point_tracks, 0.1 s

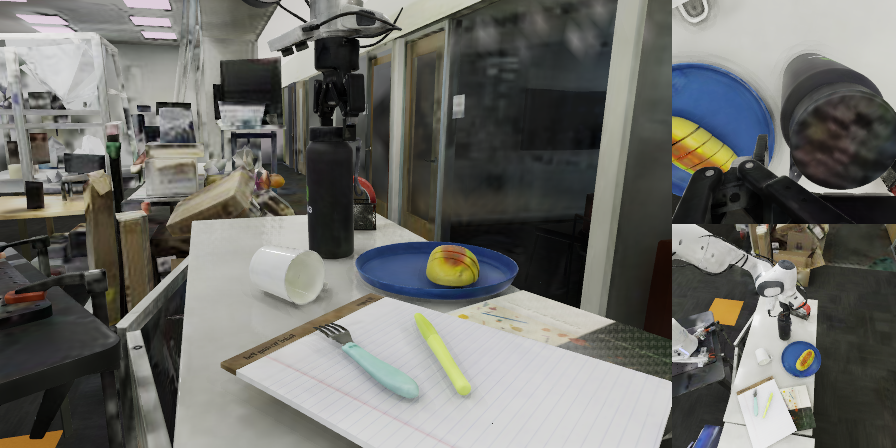R 2 -144 807, 0 98 22, -42 -20 89, 88. Camera 238, 0 -98 -22
0: (337.4, 66.7, 0.781)
1: (351.3, 141.3, 0.759)
2: (324.8, 138.8, 0.855)

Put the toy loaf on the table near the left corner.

0: (336.2, 62.5, 0.779)
1: (350.1, 137.1, 0.757)
2: (323.5, 135.1, 0.853)
